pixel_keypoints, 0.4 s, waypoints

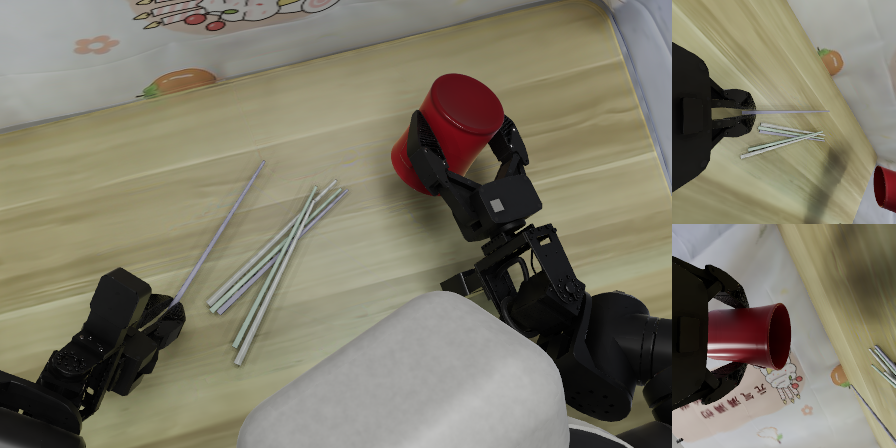R 125 -141 970, -40 -89 22, -81 23 -54, 88. L -211 105 1076, 29 -30 91, 85 51 -11, 8. Camera 1123, 0 -20 -98

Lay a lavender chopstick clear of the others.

R652455500635311495579327505 L257631511316584509305572509
